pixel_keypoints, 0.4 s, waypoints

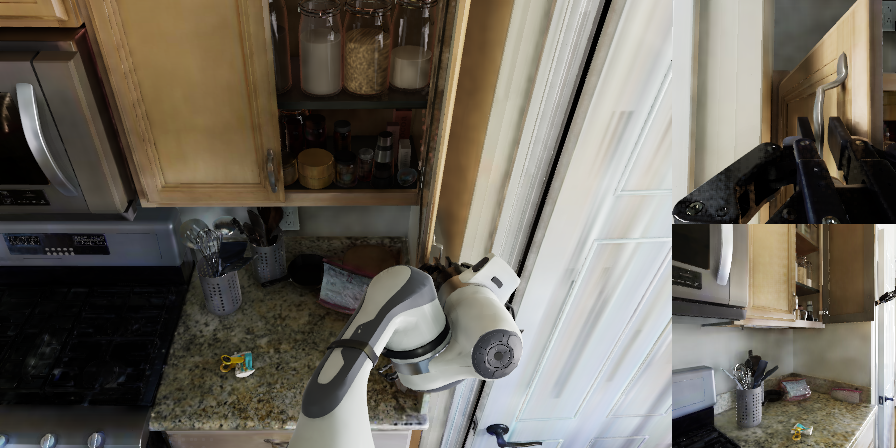R 204 76 972, 0 -26 97, -100 1 0, 18. Camera 1290, 0 -77 -64

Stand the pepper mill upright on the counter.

R618623445613583452592583452
